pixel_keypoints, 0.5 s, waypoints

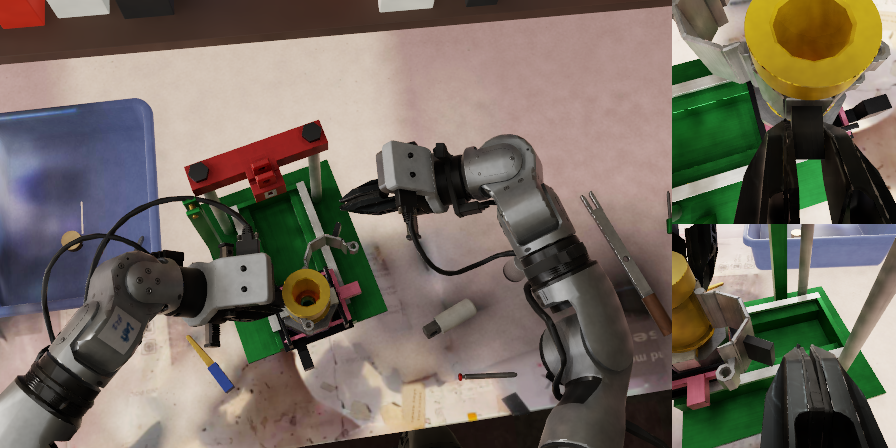R 16 -23 822, -90 19 38, -8 -96 27, 2. L -68 83 815, 71 15 69, 7 96 -28, 14. Camera 899, 0 -27 -96

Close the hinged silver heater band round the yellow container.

R594446515493491516492469514 L344600501439628503438601498
